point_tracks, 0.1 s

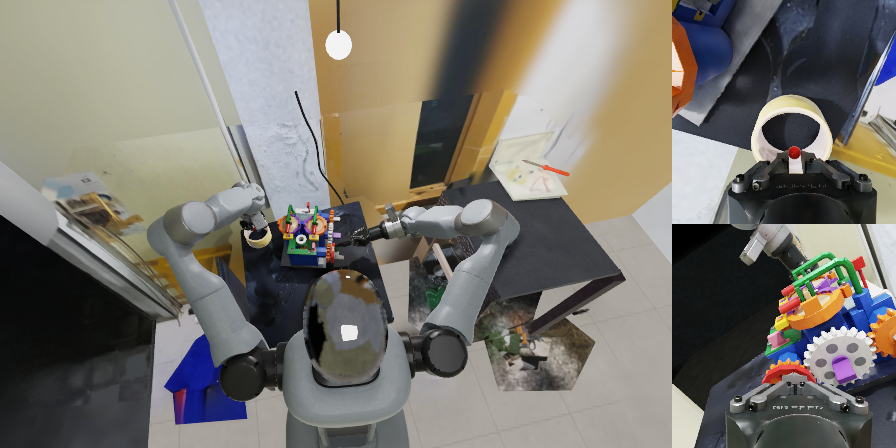R 6 76 1301, -93 30 21, 5 -46 89, 0. L -322 19 1402, -13 34 93, -82 49 -29, 15. Camera 1247, -2 -54 -84
0: (368.7, 235.3, 1.276)
1: (337.5, 246.2, 1.292)
2: (337.7, 243.5, 1.309)
10: (252.0, 218.2, 1.290)
11: (250.7, 231.1, 1.397)
12: (258.6, 226.7, 1.407)

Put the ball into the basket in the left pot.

0: (368.7, 235.3, 1.275)
1: (337.5, 246.2, 1.292)
2: (337.8, 243.5, 1.309)
10: (251.6, 219.5, 1.279)
11: (252.1, 231.5, 1.388)
12: (256.6, 229.0, 1.393)
